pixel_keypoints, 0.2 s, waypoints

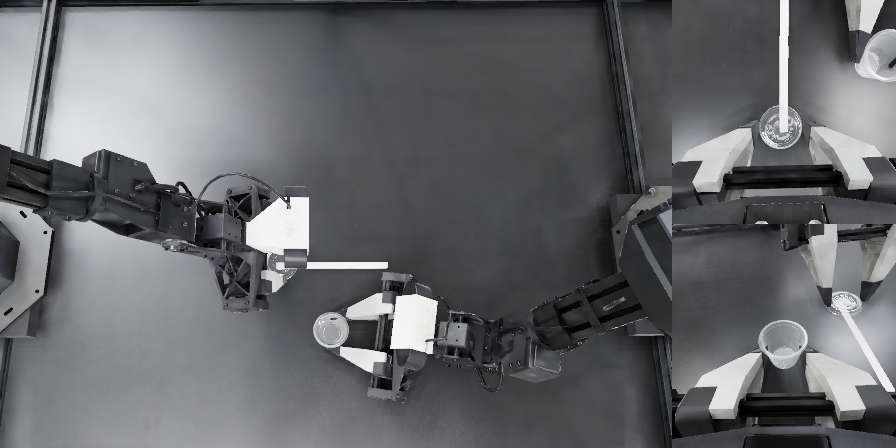R 3 139 770, -92 -3 39, 15 -95 29, 32. L -79 48 793, 44 25 86, 2 96 -29, 46. Camera 789, -1 -29 -96

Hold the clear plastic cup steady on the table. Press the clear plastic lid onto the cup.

R594677500499690501505636499 L386524500440589501440521499
